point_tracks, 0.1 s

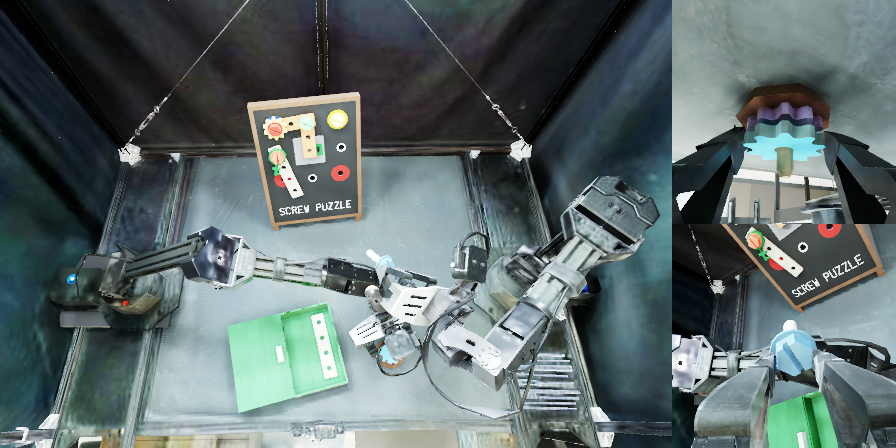R 87 77 637, -46 -48 75, 76 23 61, 23. L 128 298 899, 26 82 51, 90 -40 19, 51. Camera 962, 0 -44 -90
0: (435.4, 317.9, 0.548)
1: (379.3, 267.9, 0.624)
2: (396.9, 271.9, 0.651)
10: (380.2, 315.3, 0.838)
11: (403.5, 344.2, 0.906)
12: (377.1, 358.2, 0.892)

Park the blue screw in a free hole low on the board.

0: (431.0, 315.8, 0.550)
1: (381.6, 266.8, 0.634)
2: (389.8, 268.8, 0.646)
10: (380.5, 314.6, 0.838)
11: (405.6, 342.7, 0.906)
12: (376.4, 358.4, 0.891)
